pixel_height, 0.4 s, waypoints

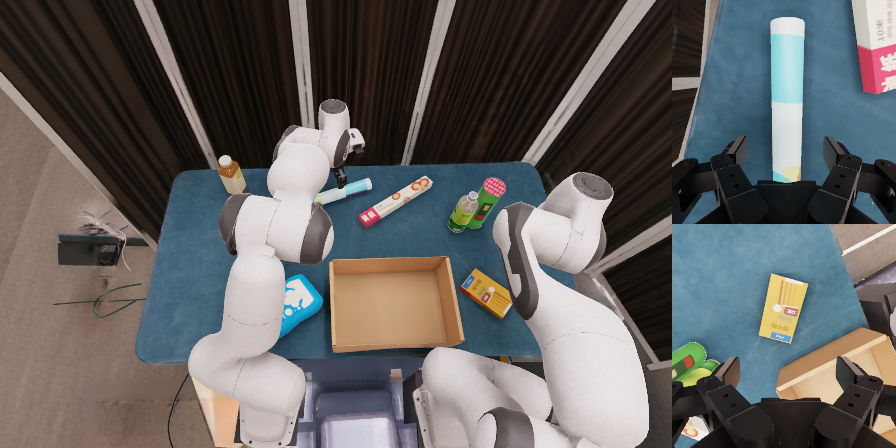R 454 903 382, 0 100 0, -45 0 -89, 85. L -7 1085 758, 2 100 -1, 34 -1 -94, 68. Camera 1205, -1 88 47, 100 1 0

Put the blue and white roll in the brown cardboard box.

R517257302500500500500 L340180106500499502499
